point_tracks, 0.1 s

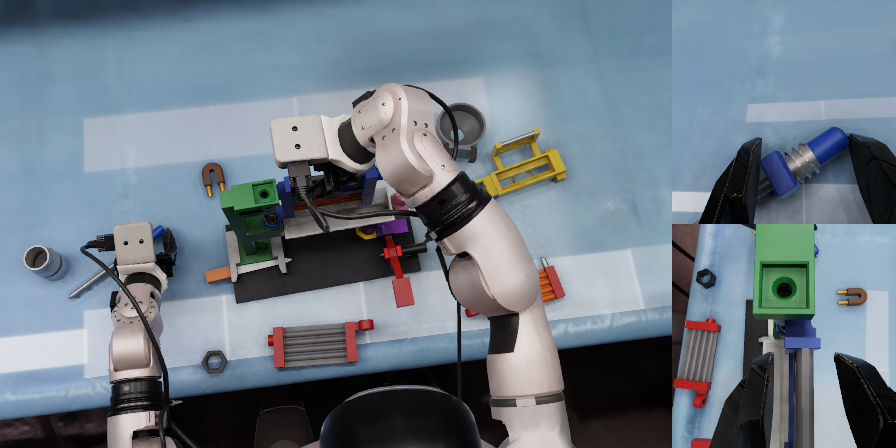R -43 -50 760, -61 32 73, -17 -95 27, 34. L -277 19 968, -15 -58 80, 99 -12 10, 51. Camera 952, 0 -28 -96
0: (365.0, 137.6, 0.672)
1: (302.7, 202.6, 0.753)
2: (295.2, 159.2, 0.767)
10: (141.5, 290.6, 0.872)
11: (172.5, 233.9, 0.971)
12: (123.8, 239.8, 0.964)

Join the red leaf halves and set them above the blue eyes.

0: (365.1, 137.5, 0.672)
1: (302.8, 202.4, 0.752)
2: (295.3, 159.0, 0.767)
10: (142.3, 297.3, 0.869)
11: (160.2, 241.6, 0.967)
12: (138.9, 244.3, 0.964)
